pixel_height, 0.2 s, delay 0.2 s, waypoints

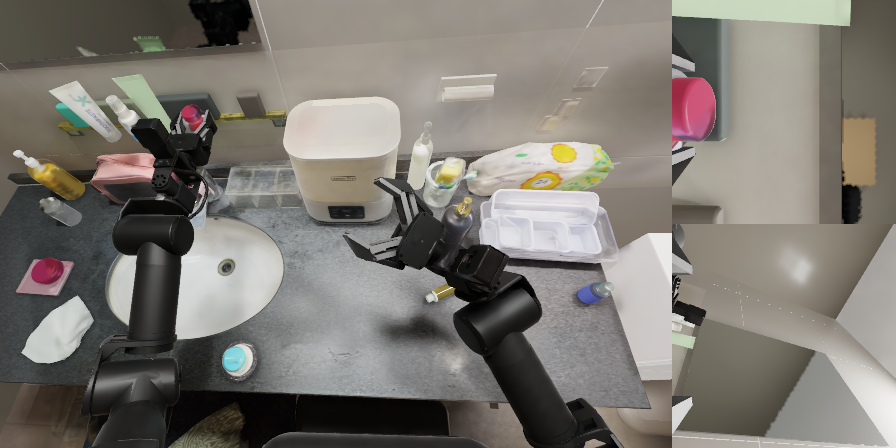R -2 400 237, -80 -48 36, 53 -26 81, 86. L -373 501 557, 2 0 100, 100 0 -2, 55. Camera 792, -9 88 46, 100 10 0

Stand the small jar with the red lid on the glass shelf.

R361207392500500501501 L197118291500500500459
